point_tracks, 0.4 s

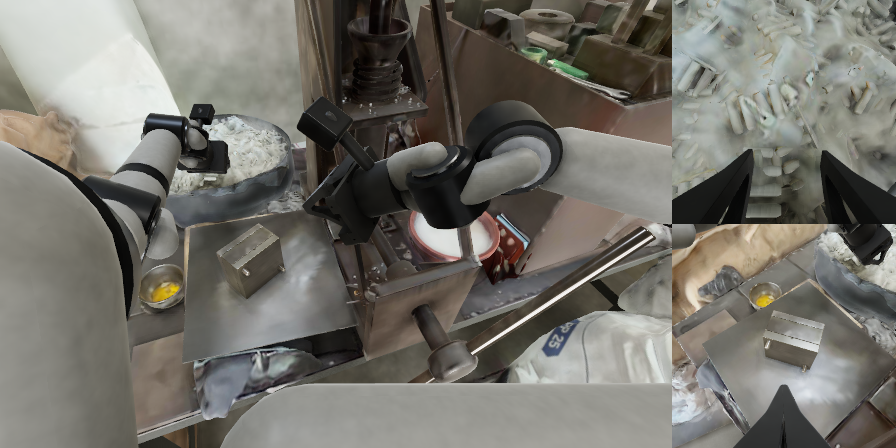R -31 -21 425, -74 16 65, 41 -66 63, 0. L -282 -145 794, 6 1 100, 100 4 -6, 44. Base. Camera 640, -1 -70 -72
0: (391.3, 185.8, 0.347)
1: (307.9, 212.4, 0.418)
2: (315.1, 202.6, 0.431)
10: (193.9, 152.0, 0.674)
11: (231.2, 163.7, 0.792)
12: (205.2, 163.0, 0.796)
base: (0.000, 0.000, 0.000)

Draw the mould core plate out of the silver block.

0: (391.3, 186.0, 0.346)
1: (307.8, 212.5, 0.418)
2: (315.0, 202.7, 0.431)
10: (191.8, 150.9, 0.617)
11: (230.1, 154.8, 0.735)
12: (201.4, 154.9, 0.736)
base: (0.000, 0.000, -0.002)
